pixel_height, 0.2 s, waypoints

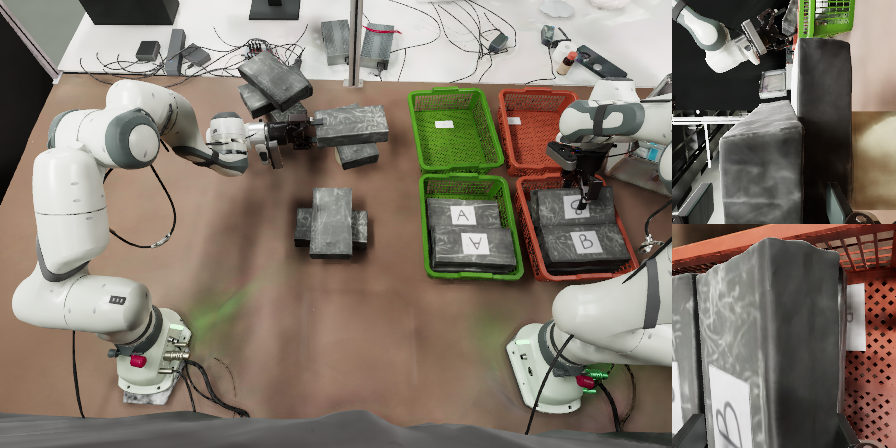R 689 988 559, 3 88 -48, -2 48 88, 88. L -52 945 793, 100 0 9, 0 100 0, 80. Camera 1095, -1 90 44, 100 1 0

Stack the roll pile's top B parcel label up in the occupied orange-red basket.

R571202100502500501499 L326131149500500500501
